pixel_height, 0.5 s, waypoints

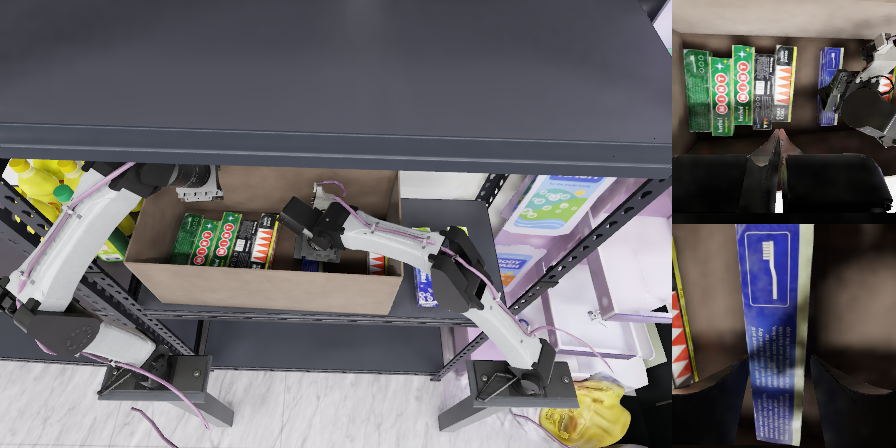R -45 911 482, -12 88 46, 99 16 -4, 58. L -219 648 475, 16 80 58, 99 -16 -5, 0. Camera 948, 1 85 53, 100 -1 0

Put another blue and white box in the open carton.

R327231156504500503501 L219193300500500500501
